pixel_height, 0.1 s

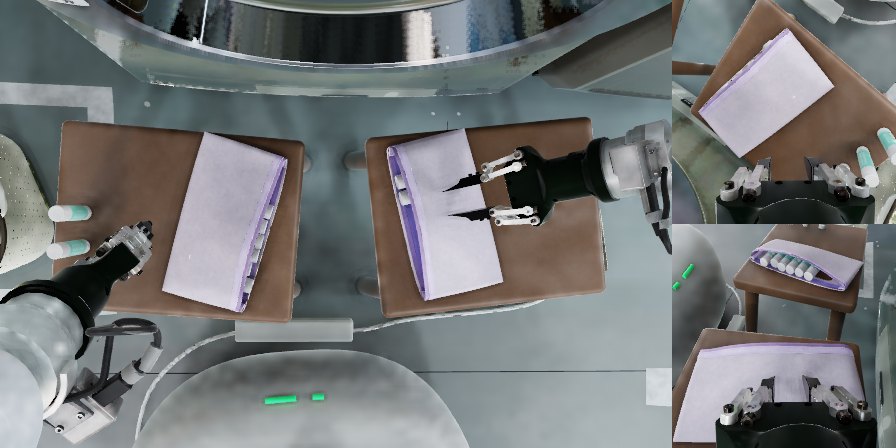R 194 668 8, -68 71 -18, -25 0 97, 30. L -183 585 -30, 6 94 33, -80 24 -55, 36. Camera 956, 6 100 -3, 100 -6 0

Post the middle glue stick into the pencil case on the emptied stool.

R454202288500500500499 L104240370507511513501
